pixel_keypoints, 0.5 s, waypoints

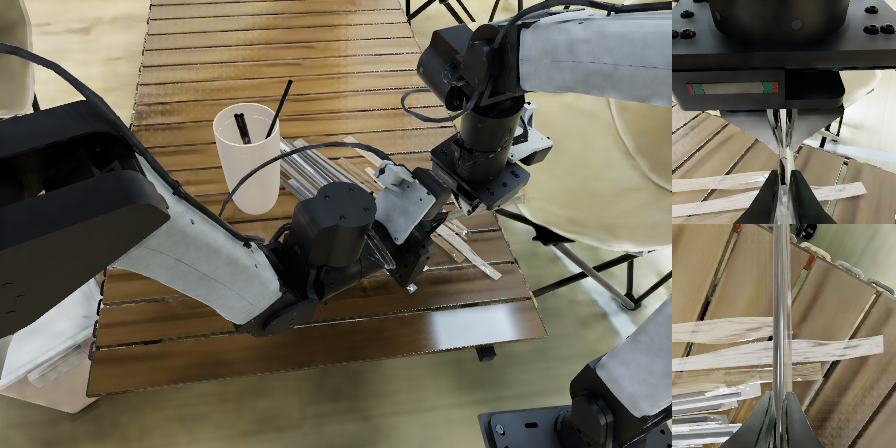R 176 -26 626, 11 51 85, 59 66 -47, 7. L 123 -9 583, 79 -33 52, 58 67 -46, 7. Camera 563, 5 -60 -80

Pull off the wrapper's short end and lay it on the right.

R646382500628463498639479501 L490560436577515446566496444
